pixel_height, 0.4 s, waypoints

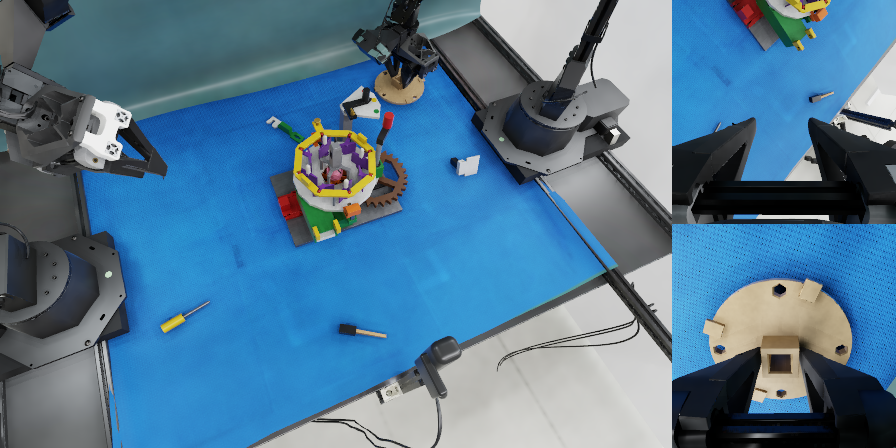R 160 616 695, 3 100 -1, -63 3 78, 28. L -203 348 249, 56 81 17, 81 -51 -28, 40. Camera 646, 2 89 46, 100 -2 0

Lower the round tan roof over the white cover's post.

R399071050502500502472 L146167298500500500501
